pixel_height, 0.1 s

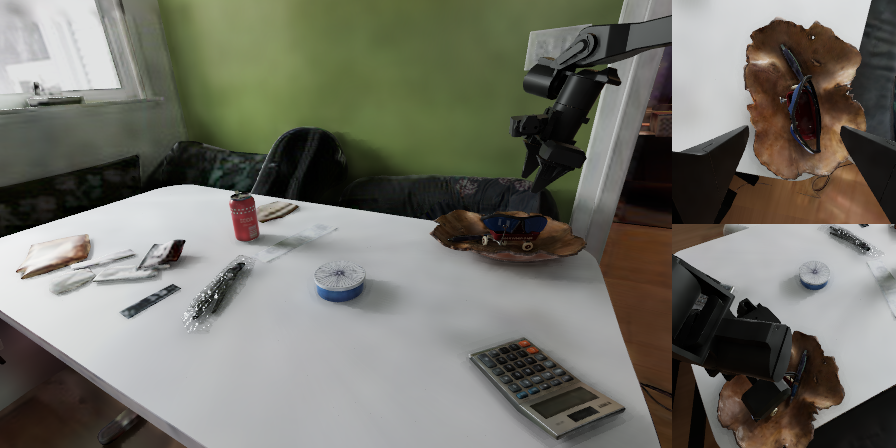R 385 198 637, -26 96 13, 29 -5 96, 85. Camera 378, -2 40 92, 100 5 0

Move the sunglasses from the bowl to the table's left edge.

R527188154493486487500
